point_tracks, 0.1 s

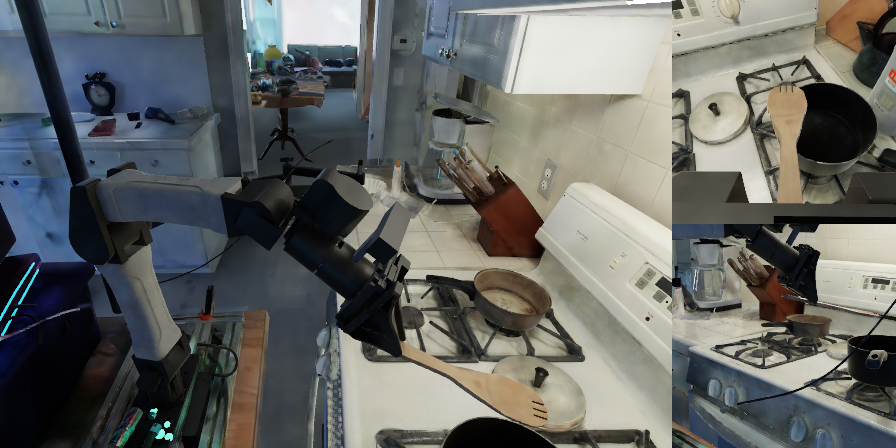R 79 158 505, 78 62 3, -33 45 -83, 20. Camera 602, 1 -87 -49
0: (324.5, 286.6, 0.501)
1: (397.7, 331.6, 0.521)
2: (391.7, 353.2, 0.488)

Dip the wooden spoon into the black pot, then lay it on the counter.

0: (317.8, 273.8, 0.540)
1: (386.6, 318.3, 0.551)
2: (383.6, 327.8, 0.535)
